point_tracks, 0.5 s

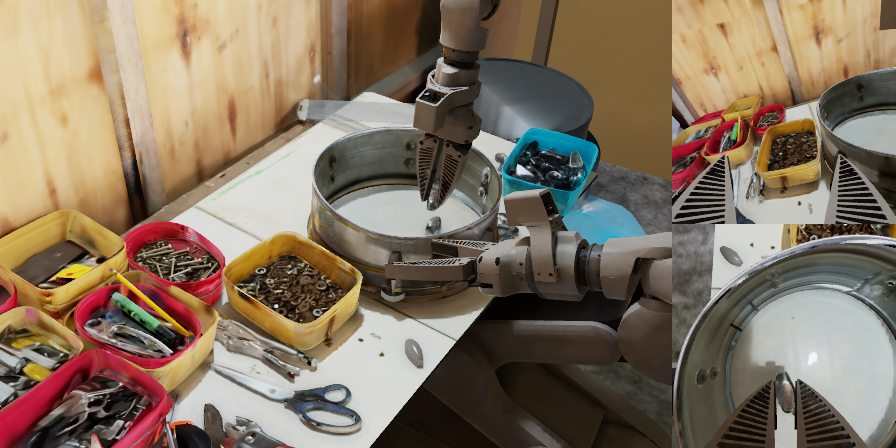R 171 -50 1304, -10 87 49, -82 -35 46, 22. L 113 48 1059, -81 -1 59, 58 -22 78, 119. Camera 881, 0 -79 -61
0: (445.9, 131.8, 1.246)
1: (444.7, 199.7, 1.294)
2: (423.5, 191.6, 1.314)
10: (494.7, 261.6, 0.988)
11: (439.0, 246.0, 1.113)
12: (390.3, 271.4, 1.005)

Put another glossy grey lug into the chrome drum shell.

0: (442.7, 163.8, 1.262)
1: (439.6, 229.0, 1.312)
2: (421.8, 221.0, 1.331)
